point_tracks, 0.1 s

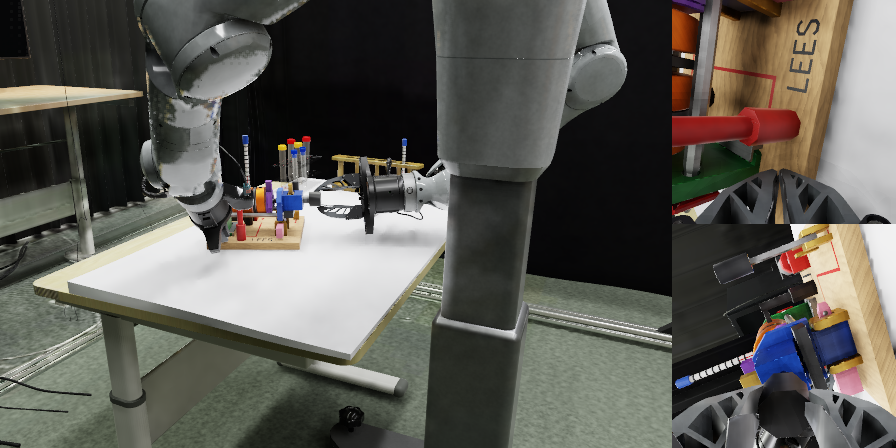R -28 -49 1089, -100 8 0, 8 99 -7, 28. L -210 22 1055, 7 46 88, 17 87 -47, 0. Camera 389, 0 -95 -32
0: (383.4, 193.8, 1.089)
1: (320.4, 186.3, 1.090)
2: (322.3, 211.2, 1.087)
10: (206.3, 204.1, 0.949)
11: (224.1, 240.6, 1.050)
12: (223.3, 231.2, 1.059)

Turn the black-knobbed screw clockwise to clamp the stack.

0: (383.8, 194.4, 1.089)
1: (321.3, 194.7, 1.089)
2: (322.2, 205.0, 1.088)
10: (206.6, 205.9, 0.948)
11: (224.5, 242.9, 1.048)
12: (223.7, 233.5, 1.058)
